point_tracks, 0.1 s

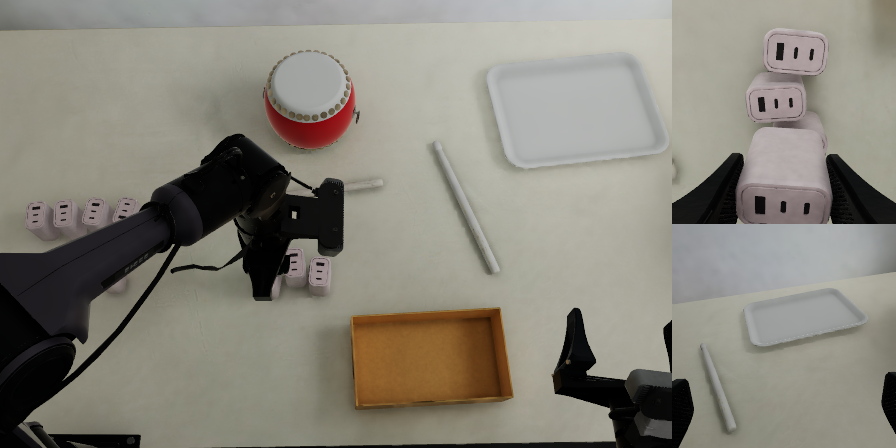R 310 112 653, 9 -79 60, 99 13 1, 100. L -79 35 787, 4 37 93, -1 93 -37, 44. Camera 858, -1 -38 -93
0: (649.1, 441.1, 0.580)
1: (569.8, 321.7, 0.652)
2: (679.8, 335.5, 0.653)
10: (260.8, 215.7, 0.675)
11: (273.7, 274.6, 0.775)
12: (276.2, 228.1, 0.798)

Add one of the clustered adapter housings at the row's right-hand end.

10: (293.2, 219.1, 0.681)
11: (299.9, 273.6, 0.783)
12: (301.0, 234.9, 0.802)
